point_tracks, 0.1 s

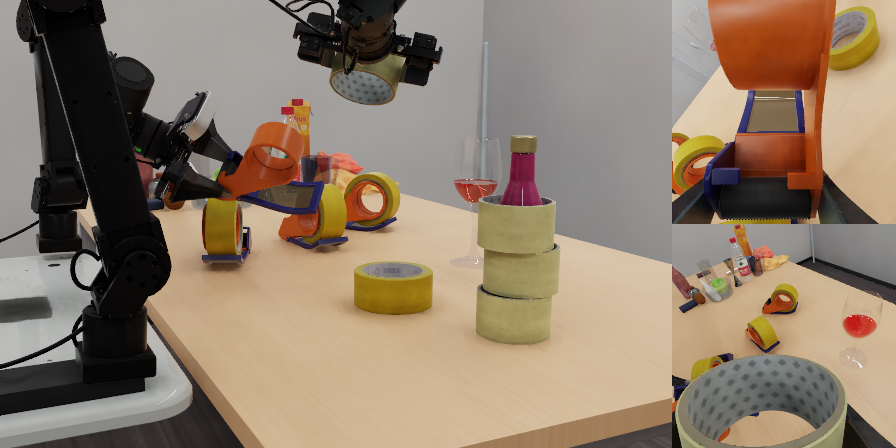R 39 -194 964, 4 18 98, 97 23 -8, 85. L -153 -68 1095, 88 42 20, -19 73 -66, 60. Camera 288, 0 -98 -18
0: (366.7, 28.3, 0.846)
1: (326.7, 60.7, 0.968)
2: (408.0, 78.2, 0.960)
10: (150.6, 138.7, 1.071)
11: (220.9, 195.7, 1.069)
12: (236.9, 157.2, 1.122)

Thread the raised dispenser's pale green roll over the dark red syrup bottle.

0: (373.8, 25.7, 0.820)
1: (358.9, 56.6, 0.944)
2: (409.8, 64.2, 0.933)
10: (150.6, 138.6, 1.071)
11: (225.1, 185.5, 1.082)
12: (232.8, 166.9, 1.108)
